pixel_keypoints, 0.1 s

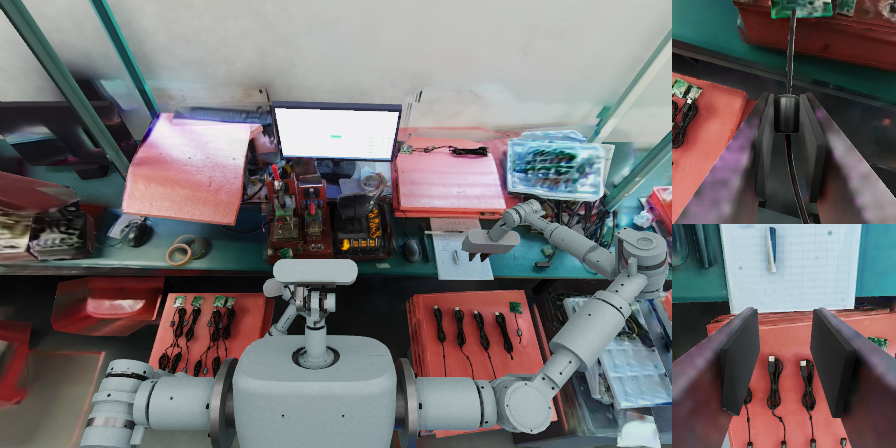R 498 116 1371, 1 43 90, 100 4 -3, 33. L -170 194 1377, -13 2 99, 97 -20 13, 16. Camera 1389, 0 -55 -84

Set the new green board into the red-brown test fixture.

R651529500634548500646549500 L456567521457559518452562519
